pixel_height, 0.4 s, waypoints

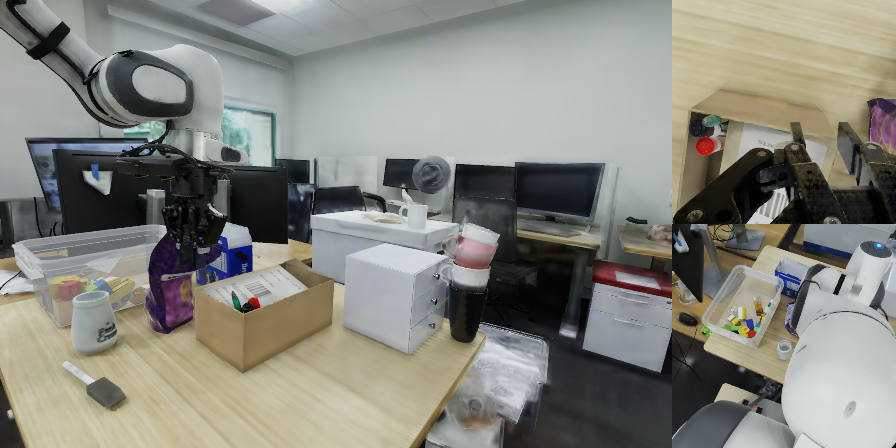R -248 179 555, -3 100 -8, -89 1 46, 32. Camera 360, 1 19 98, 100 -3 0

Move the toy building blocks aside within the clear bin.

R107242198464458510524
